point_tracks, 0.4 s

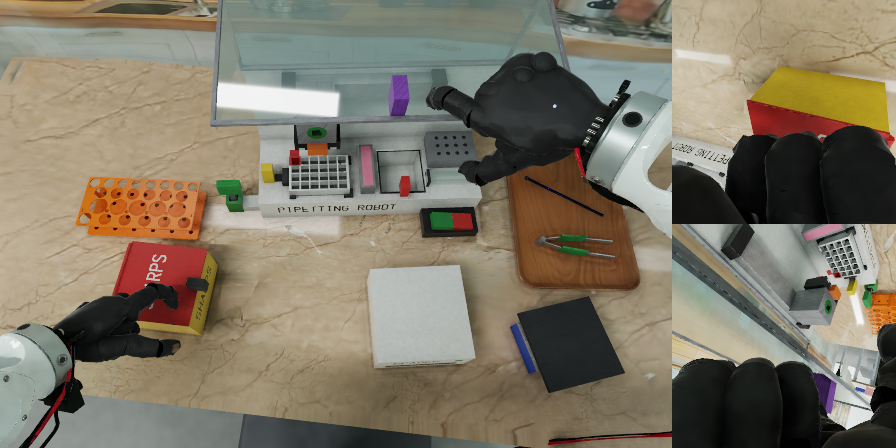R 144 -105 499, -38 20 90, 46 89 -1, 62, tips -47 -100 188, -28 -184 208, -24 -119 108, -11 -113 98, 0 -120 88. L -245 156 639, 66 48 58, -24 -59 77, 62, tips -65 115 201, -51 186 198, -32 128 106, -16 126 95, -5 130 83. Camera 777, 1 -41 -91
0: (552.2, 76.4, 0.391)
1: (448.0, 98.0, 0.500)
2: (481.6, 162.7, 0.499)
3: (-0.047, -0.100, 0.188)
4: (-0.028, -0.184, 0.208)
5: (-0.024, -0.119, 0.108)
6: (-0.011, -0.113, 0.098)
7: (0.000, -0.120, 0.088)
10: (82.2, 301.1, 0.570)
11: (166.4, 311.5, 0.671)
12: (163.5, 356.5, 0.608)
13: (-0.065, 0.115, 0.201)
14: (-0.051, 0.186, 0.198)
15: (-0.032, 0.128, 0.106)
16: (-0.016, 0.126, 0.095)
17: (-0.005, 0.130, 0.083)

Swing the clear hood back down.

0: (533.7, 136.3, 0.432)
1: (441.5, 145.6, 0.542)
2: (473.5, 206.9, 0.539)
10: (82.1, 301.1, 0.570)
11: (166.4, 311.1, 0.672)
12: (163.4, 357.0, 0.607)
13: (-0.064, 0.115, 0.201)
14: (-0.050, 0.185, 0.198)
